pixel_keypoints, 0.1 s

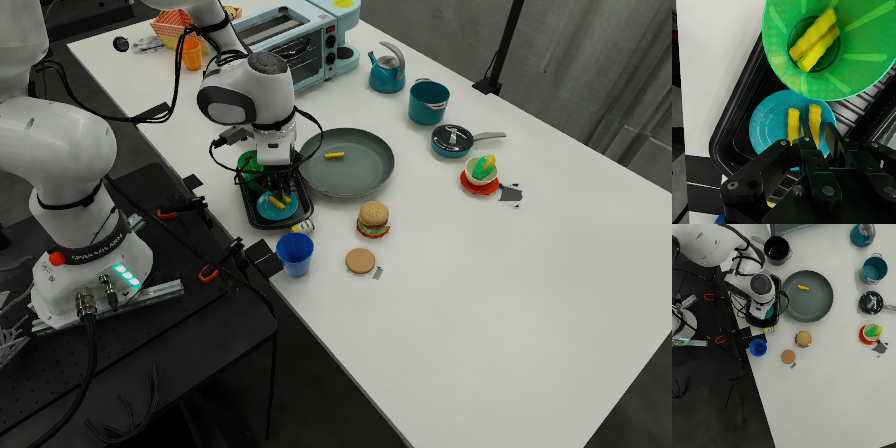R -130 -80 1029, -2 61 80, 67 -58 46, 20. Camera 791, 0 -62 -78

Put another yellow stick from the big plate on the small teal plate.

R443400503442463500456446503
